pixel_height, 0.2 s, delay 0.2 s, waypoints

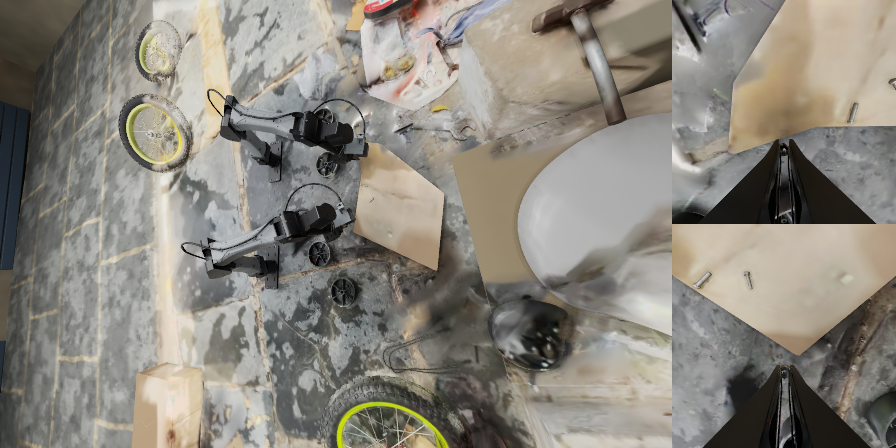R -339 763 98, 28 95 13, 41 0 -91, 11. L -295 781 353, 28 96 -4, -16 1 -99, 11. Camera 842, -43 89 12, 90 44 0

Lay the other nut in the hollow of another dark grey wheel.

R321242093502501496489 L332134095499463493489
